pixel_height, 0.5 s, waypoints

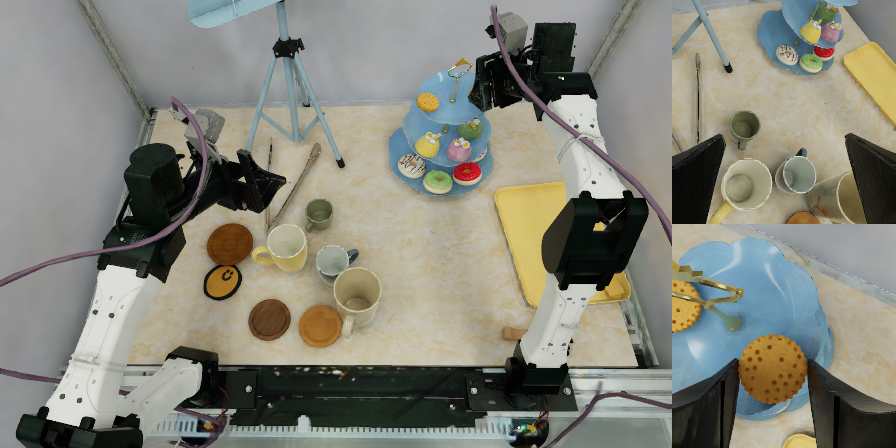R 276 697 703, -36 54 76, 90 1 43, 47. L -148 625 452, 63 25 74, 77 -37 -53, 89. Camera 950, -3 87 49, 100 4 0

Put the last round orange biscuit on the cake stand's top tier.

R483090258501500500512 L262175325
